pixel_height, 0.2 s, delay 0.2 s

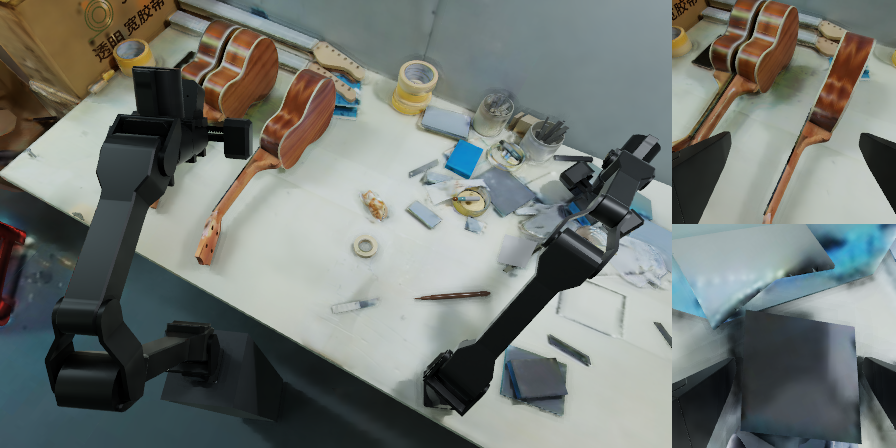R 628 809 483, 36 91 19, 47 0 -88, 86. L -214 540 478, 5 63 77, 100 1 -8, 86. Camera 828, 2 88 47, 100 -2 0

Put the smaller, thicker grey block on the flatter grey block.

R591209017500500500484 L208129289
